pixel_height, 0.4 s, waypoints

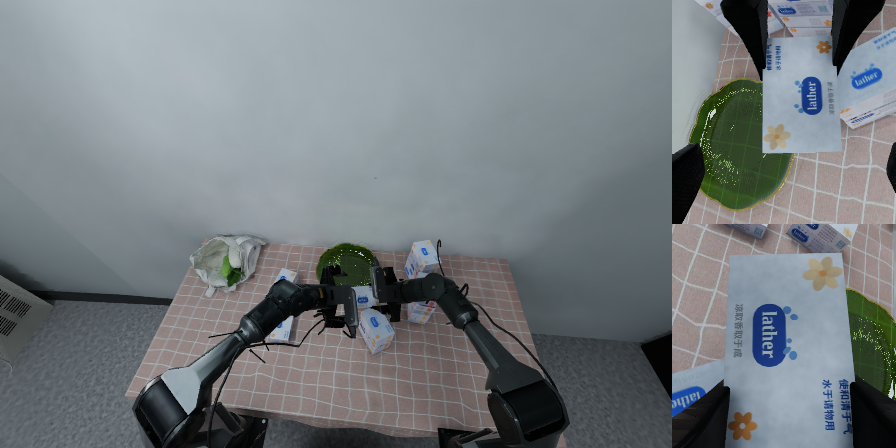R 113 753 367, -57 77 28, -9 -40 91, 54. L 25 695 340, 54 75 39, 7 42 -90, 100. Camera 962, 0 76 65, 100 -1 0

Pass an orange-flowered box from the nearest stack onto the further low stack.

R373295217500499503459 L345296262499500500500
